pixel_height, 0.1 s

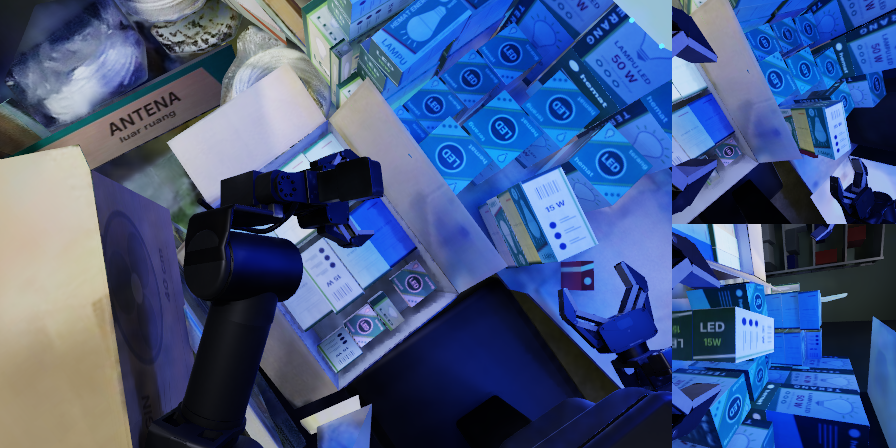R 402 903 5, -40 17 90, 92 0 40, 93. L 45 830 113, 64 76 7, 11 0 -99, 93. Camera 1175, 0 100 9, 100 0 0

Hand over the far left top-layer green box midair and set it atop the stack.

done
